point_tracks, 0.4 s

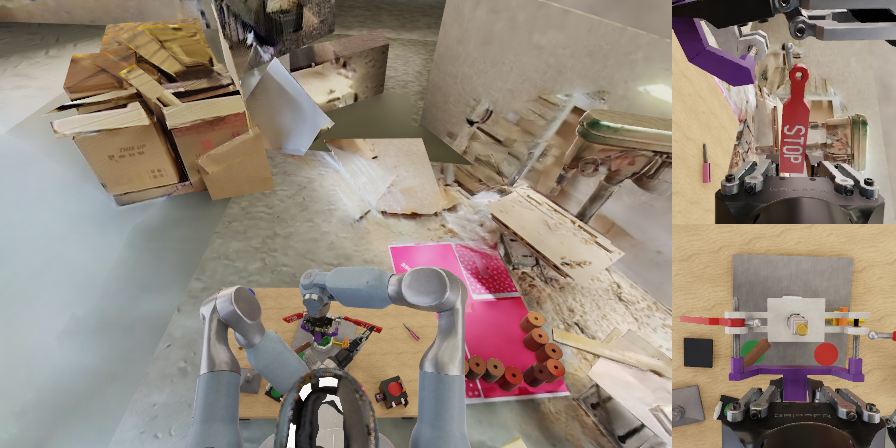R -60 384 1155, -3 71 71, 98 16 -12, 26. L 118 361 1139, 67 -41 62, 22 -68 -70, 28. Camera 1676, 2 -68 -74
0: (318.1, 317.9, 1.070)
1: (312.0, 334.4, 1.158)
2: (325.0, 337.1, 1.152)
10: (348.0, 353.4, 1.065)
11: (373.1, 327.0, 1.122)
12: (368.9, 333.5, 1.156)

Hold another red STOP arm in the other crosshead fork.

0: (318.1, 317.9, 1.070)
1: (314.5, 334.9, 1.157)
2: (322.4, 336.5, 1.153)
10: (346.2, 351.1, 1.075)
11: (369.8, 325.6, 1.138)
12: (367.2, 329.5, 1.160)
